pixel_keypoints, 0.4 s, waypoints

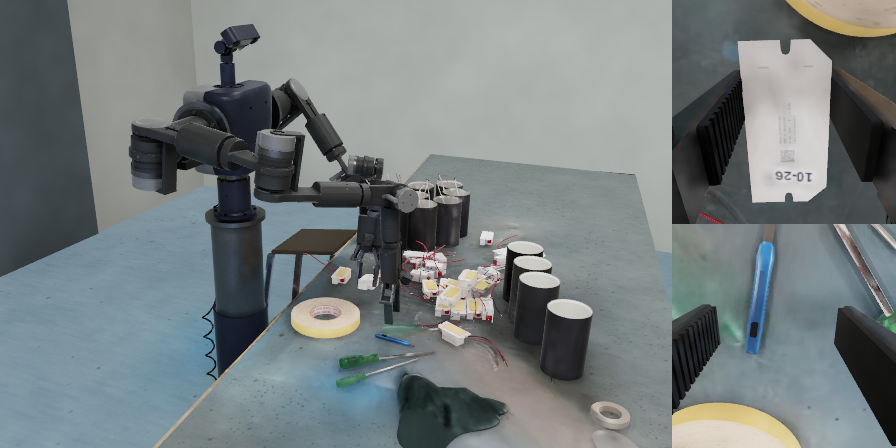R 146 237 1678, 5 94 33, -33 33 -89, 60. L 90 168 1898, -11 99 10, -93 -14 35, 42. Camera 885, 0 -94 -34

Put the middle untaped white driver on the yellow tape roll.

R555573500560625502552647498 L514537460500598456517603456
